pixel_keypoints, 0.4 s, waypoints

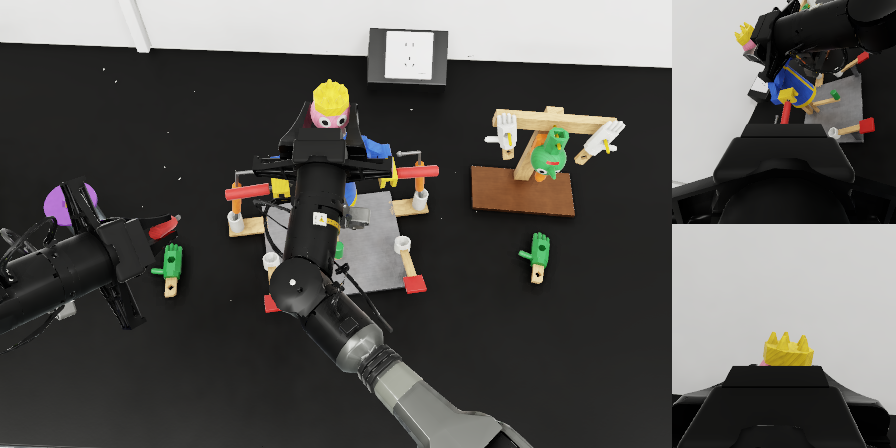R -6 -132 698, 7 -94 33, 99 2 -16, 49. L -195 6 641, 62 -36 70, 32 93 20, 13. Camera 824, 1 -49 -87

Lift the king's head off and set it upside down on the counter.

R487459469484320466506319475 L224575500330521498323496502
